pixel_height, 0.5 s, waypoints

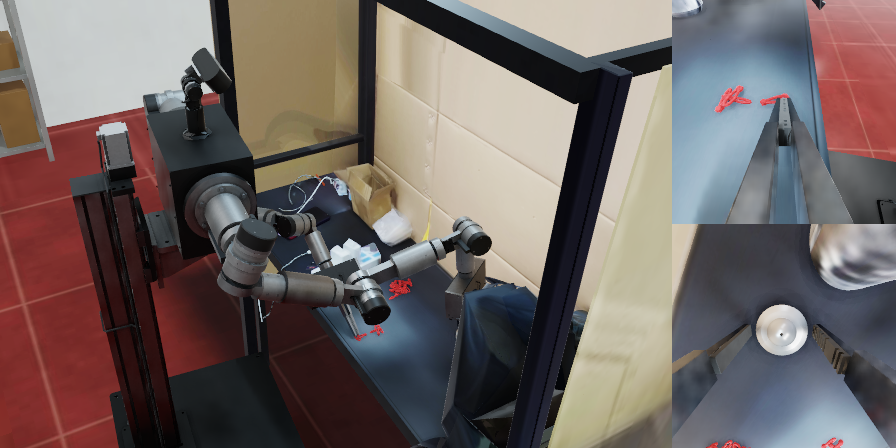R 333 1247 1344, 12 99 -6, -50 0 -87, 64. L 48 1257 1356, 41 63 -66, -85 0 -53, 0. Camera 1272, 0 56 83, 100 0 0

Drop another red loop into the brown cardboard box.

R468331025500500500499 L355325030501498500499
